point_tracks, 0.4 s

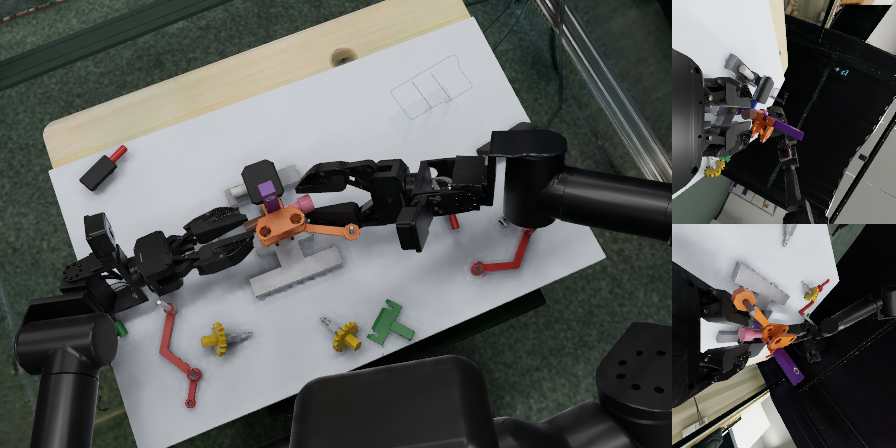R -45 -35 1017, -94 10 34, -27 -82 -50, 34. L -143 7 1004, 92 -38 9, 35 67 -65, 27. Camera 1046, 1 -28 -96
0: (381.7, 192.5, 0.976)
1: (312.2, 215.9, 1.030)
2: (302.1, 186.4, 1.003)
10: (168.7, 259.4, 0.992)
11: (246.6, 239.4, 0.988)
12: (238.8, 218.6, 1.019)

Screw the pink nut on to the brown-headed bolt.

0: (392.0, 192.5, 0.973)
1: (322.2, 216.9, 1.028)
2: (311.7, 185.9, 0.999)
10: (161.7, 261.8, 0.991)
11: (240.0, 242.3, 0.985)
12: (231.7, 219.9, 1.018)
